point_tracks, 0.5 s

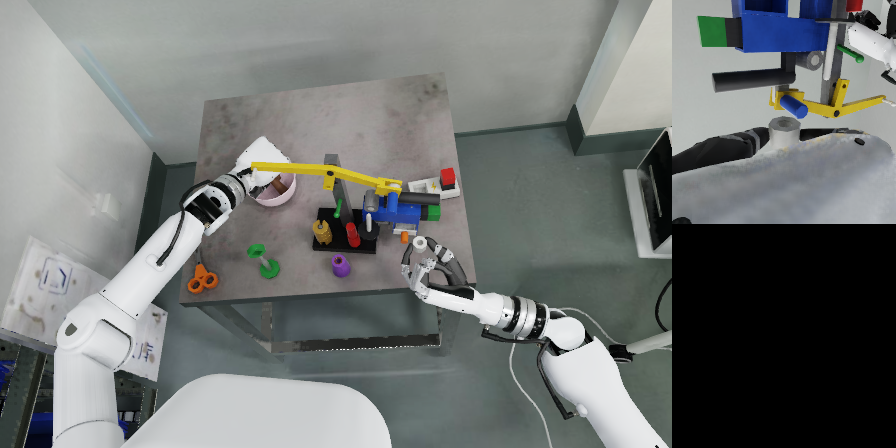R 137 31 797, -38 -81 44, -92 39 -8, 21, tips -39 128 188, -45 169 207, -50 121 152, -70 125 143, -91 130 136. L -138 -99 1049, 10 18 98, 65 -76 7, 22, tips 22 99 201, 22 158 213, 33 118 159, 55 122 155, 77 127 151. Camera 908, -15 -45 -88
0: (454.4, 307.1, 0.745)
1: (430.2, 237.7, 0.799)
2: (407.7, 247.4, 0.795)
3: (-0.039, 0.128, 0.188)
4: (-0.045, 0.169, 0.207)
5: (-0.050, 0.121, 0.152)
6: (-0.070, 0.125, 0.143)
7: (-0.091, 0.130, 0.136)
10: (258.6, 161.8, 0.932)
11: (279.0, 171.2, 1.051)
12: (266.3, 185.8, 1.048)
13: (0.022, 0.099, 0.201)
14: (0.022, 0.158, 0.213)
15: (0.033, 0.118, 0.159)
16: (0.055, 0.122, 0.155)
17: (0.077, 0.127, 0.151)

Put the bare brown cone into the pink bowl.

0: (454.5, 307.1, 0.745)
1: (424.5, 240.2, 0.798)
2: (413.6, 244.9, 0.796)
10: (252.1, 153.2, 0.887)
11: (275.9, 160.0, 1.006)
12: (259.1, 178.4, 1.005)
13: (0.022, 0.098, 0.202)
14: (0.022, 0.159, 0.213)
